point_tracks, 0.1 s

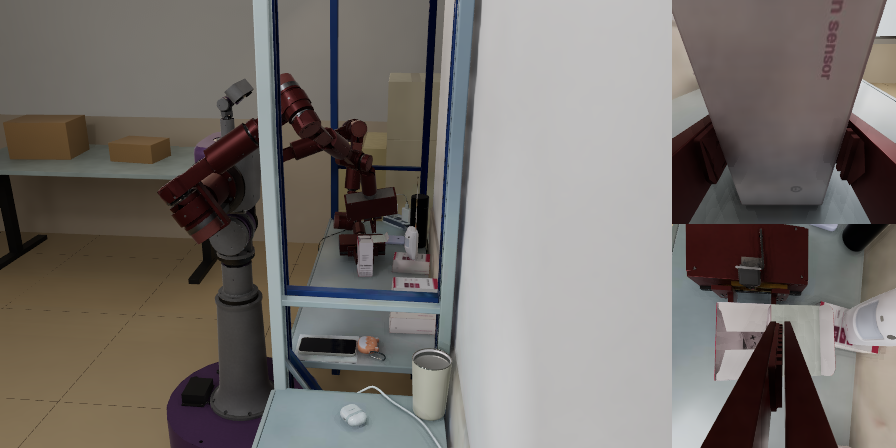R 125 14 1971, 12 66 74, 99 -15 -2, 0. L 98 123 2025, 4 42 -91, -100 1 -4, 47. Camera 854, 0 -94 -34
0: (370.9, 203.6, 1.882)
1: (370.5, 228.7, 1.971)
2: (376.5, 227.8, 1.971)
10: (361.7, 244.1, 2.134)
11: (354.7, 260.1, 2.024)
12: (374.4, 259.8, 2.027)

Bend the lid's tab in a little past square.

0: (371.4, 202.9, 1.884)
1: (373.2, 228.3, 1.973)
2: (379.0, 227.0, 1.972)
10: (361.6, 244.1, 2.134)
11: (355.2, 260.1, 2.024)
12: (373.9, 259.8, 2.027)
